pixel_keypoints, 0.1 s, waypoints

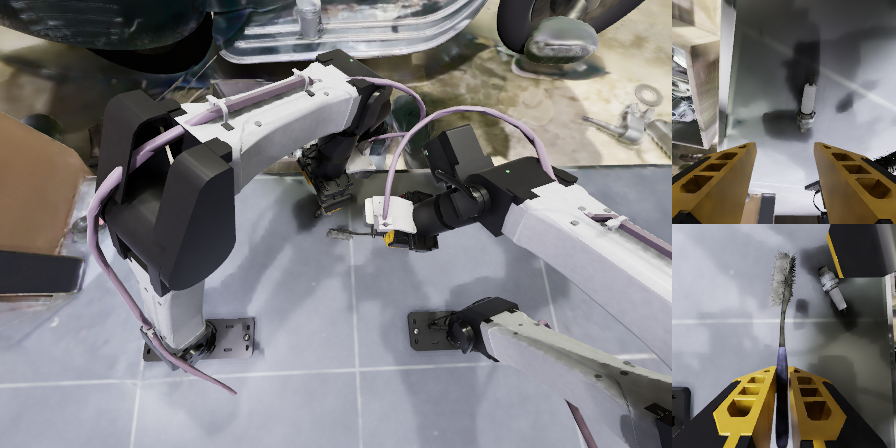R 100 16 507, -50 27 82, -3 -96 29, 10. L -33 -65 537, -23 41 88, 47 84 -27, 55. Camera 734, 2 -28 -96

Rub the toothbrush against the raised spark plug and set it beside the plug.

R586476514540511518539497512 L470384436472470450453419453
